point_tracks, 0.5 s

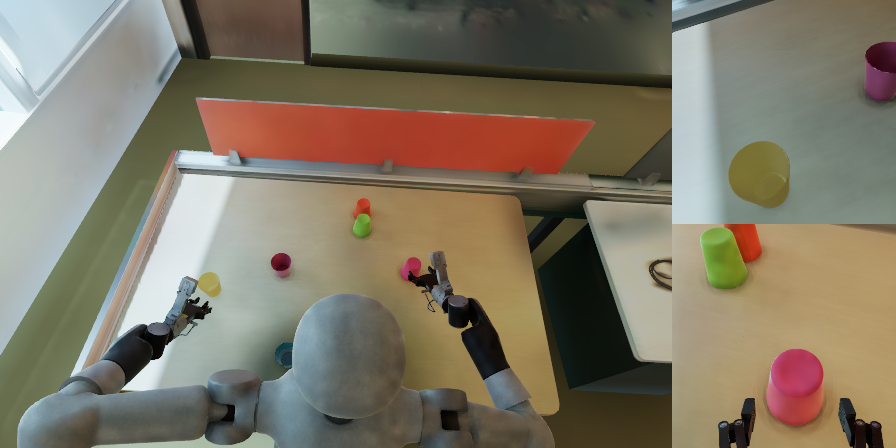R 306 174 1359, -23 -35 91, 97 -21 16, 68. L -451 265 1261, 14 -20 97, 92 39 -6, 26. Camera 1344, 3 -54 -84
0: (436.6, 289.4, 1.250)
1: (409.5, 275.2, 1.352)
2: (432.3, 269.7, 1.366)
10: (181.5, 319.4, 1.144)
11: (207.0, 305.9, 1.259)
12: (194.7, 300.5, 1.262)

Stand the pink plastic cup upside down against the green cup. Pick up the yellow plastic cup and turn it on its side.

0: (439.1, 291.6, 1.254)
1: (411.2, 278.2, 1.355)
2: (433.8, 271.8, 1.371)
10: (181.5, 319.4, 1.144)
11: (207.2, 306.0, 1.259)
12: (194.7, 300.5, 1.262)
